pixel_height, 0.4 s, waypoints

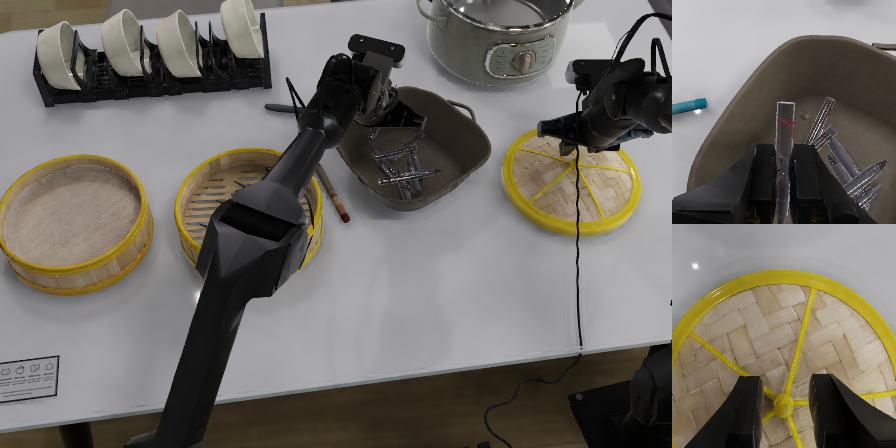R 376 892 812, -2 90 44, 100 1 4, 24. L 69 856 841, 22 80 55, 92 2 -39, 6. Camera 966, 1 80 60, 100 -1 0

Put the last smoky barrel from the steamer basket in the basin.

R580146074500500500501 L387103127509509499494
